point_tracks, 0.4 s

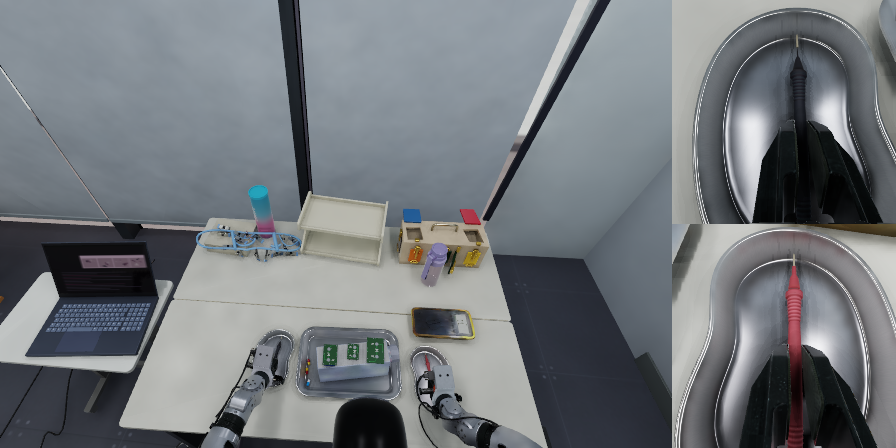R 279 452 994, -4 -13 99, 100 -5 3, 9. L -188 412 1033, 16 -11 98, 98 14 -15, 9. Camera 1052, 0 -68 -73
0: (446.8, 406.7, 0.875)
1: (427.0, 379.7, 0.993)
2: (436.8, 379.1, 0.994)
10: (258.7, 382.9, 0.916)
11: (278.5, 361.2, 1.031)
12: (269.4, 359.4, 1.036)

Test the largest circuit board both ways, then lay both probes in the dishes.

0: (449.2, 405.5, 0.865)
1: (429.5, 378.0, 0.983)
2: (436.3, 377.4, 0.984)
10: (256.9, 381.3, 0.905)
11: (276.7, 359.2, 1.020)
12: (270.4, 357.6, 1.023)
